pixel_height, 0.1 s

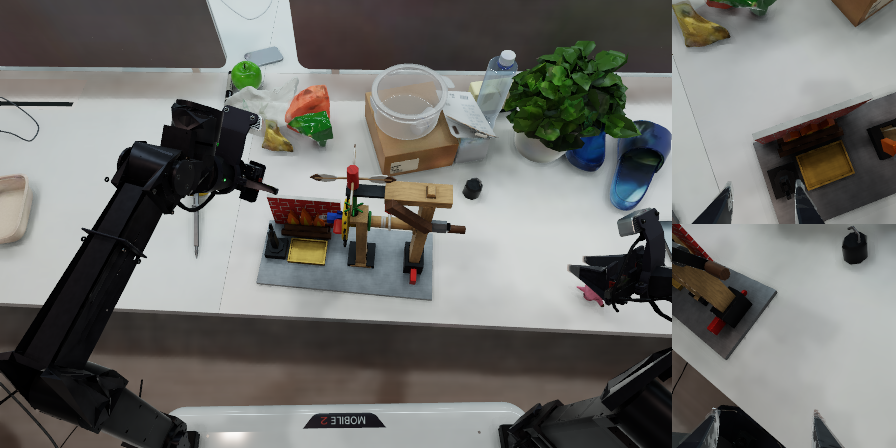R 372 662 277, -60 60 52, 79 39 47, 45. L -170 602 426, 26 81 53, 91 -2 -42, 31. Camera 863, -4 88 48, 100 4 0

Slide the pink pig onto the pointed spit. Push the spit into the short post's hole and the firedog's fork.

R589270191507497502506 L241178242498493501502
